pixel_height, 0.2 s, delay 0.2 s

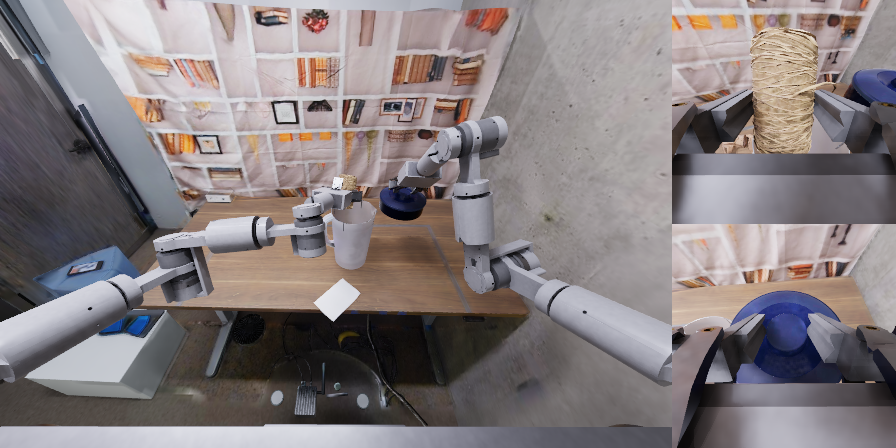R 234 400 675, 6 71 70, 100 1 -9, 47. L 34 412 682, 27 40 88, 96 -2 -28, 61. Base. Camera 755, 0 63 77, 100 0 0

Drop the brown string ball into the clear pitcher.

R404190355500500500456 L352201300507501499489 B500500500
